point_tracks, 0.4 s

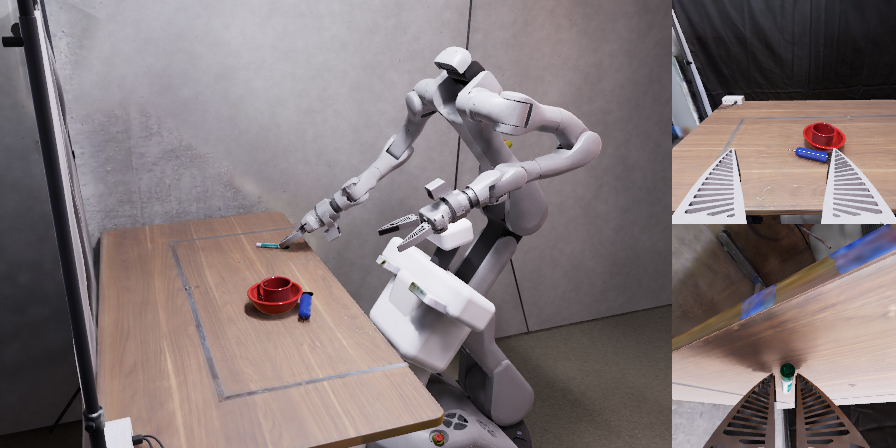R -191 70 2251, -78 54 33, -17 32 -93, 25. L 152 43 1696, -88 45 -17, -33 -31 89, 119. Camera 861, 0 -94 -34
0: (309.0, 225.5, 2.212)
1: (285.6, 240.9, 2.272)
2: (282.5, 245.2, 2.230)
10: (428.0, 220.2, 1.716)
11: (381.1, 231.5, 1.758)
12: (401.6, 248.3, 1.634)

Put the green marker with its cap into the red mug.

0: (309.1, 225.8, 2.210)
1: (285.0, 242.6, 2.259)
2: (283.6, 244.5, 2.240)
